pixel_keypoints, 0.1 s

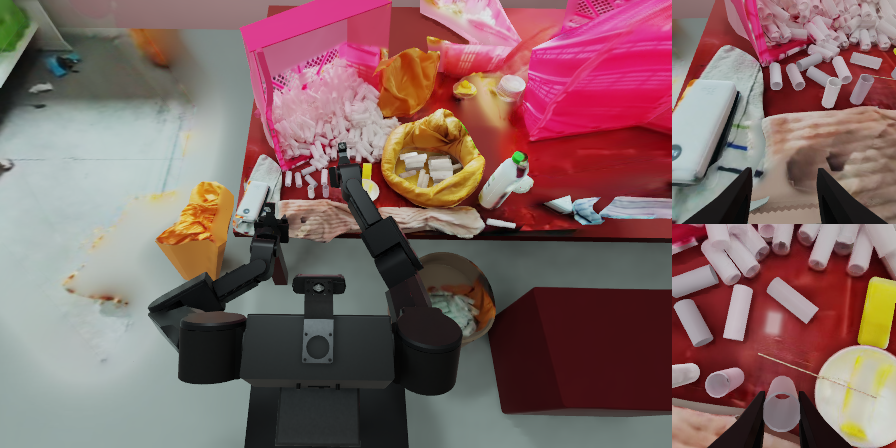R 22 -157 1336, -10 -3 99, 99 -12 10, 20. L -184 -22 1231, 9 -54 83, 99 9 -5, 40. Camera 1198, 0 -48 -88

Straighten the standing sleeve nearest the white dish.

R509436521502442520509440519 L433522500453491500432489500
